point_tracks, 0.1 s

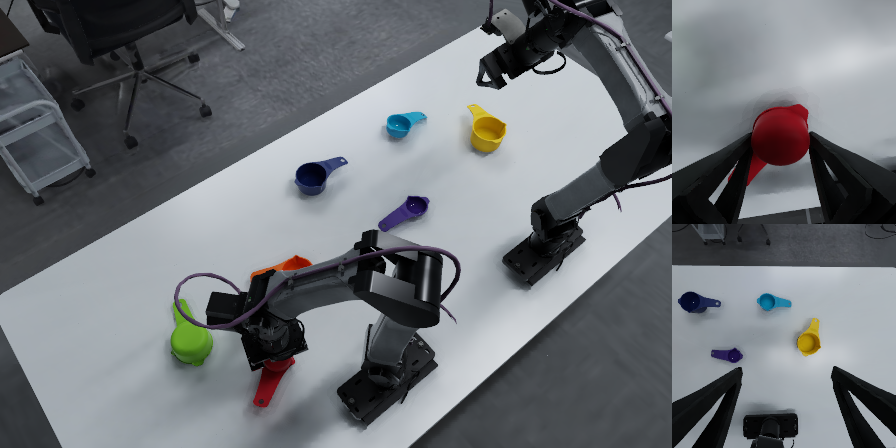R 327 -310 1104, -29 14 95, 79 -53 32, 90. L -113 252 1055, -1 54 84, 93 -31 21, 56. Camera 1059, 1 -55 -84
0: (535.8, 43.7, 0.990)
1: (478.9, 82.8, 1.086)
2: (516.5, 59.0, 1.121)
10: (271.6, 331.1, 0.954)
11: (295.9, 347.6, 1.063)
12: (258.3, 362.0, 1.047)

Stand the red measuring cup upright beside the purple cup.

10: (269.9, 322.7, 0.922)
11: (293.8, 340.8, 1.031)
12: (256.6, 354.8, 1.015)
